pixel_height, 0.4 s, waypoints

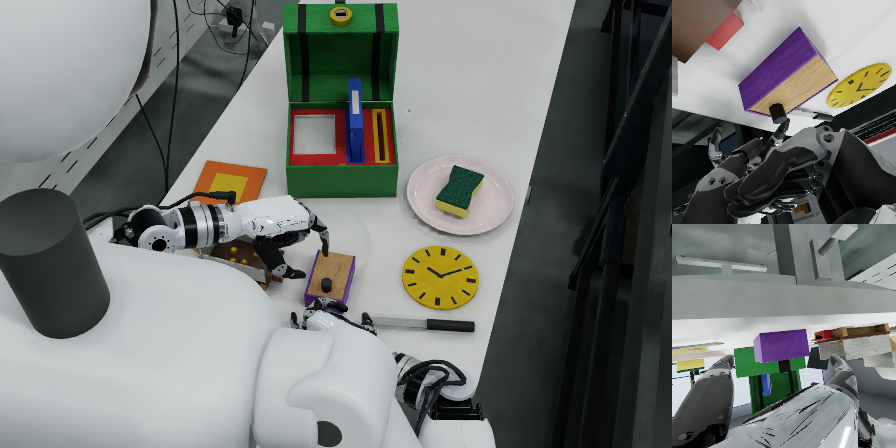R -15 901 560, -11 42 90, -99 -13 -6, 95, tips 10 75 188, 11 192 199, -6 116 148, -24 121 145, -43 126 152. L -37 850 622, 61 69 -38, 73 -33 60, 38, tips 36 100 188, 39 168 197, 43 120 148, 60 122 142, 74 130 132. Camera 938, 0 77 63, 100 0 0

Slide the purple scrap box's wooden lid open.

R328316037500500500486t500503501i500497501 L316266082500500500498t500500500
